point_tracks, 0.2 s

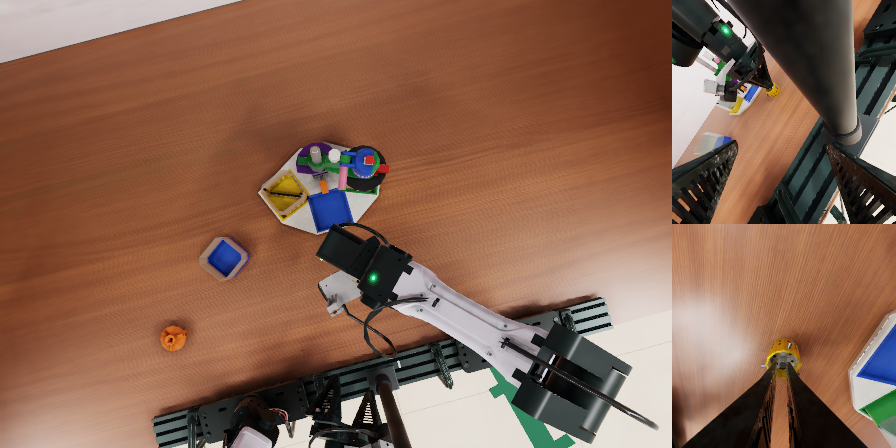R 61 85 848, -4 9 100, -51 -86 5, 11. L 29 289 792, 21 -85 49, 65 50 58, 94. Camera 888, 0 -4 -100
0: (377.2, 270.8, 0.729)
1: (373.0, 276.8, 0.847)
2: (364.5, 262.5, 0.849)
10: (338.4, 465.5, 0.733)
11: (372.1, 398.3, 0.825)
12: (331.2, 379.8, 0.759)

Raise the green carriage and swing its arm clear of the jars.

0: (380.2, 263.1, 0.680)
1: (368.4, 268.9, 0.799)
2: (359.3, 252.0, 0.798)
10: (338.5, 465.5, 0.733)
11: (372.3, 398.4, 0.825)
12: (331.2, 379.8, 0.759)
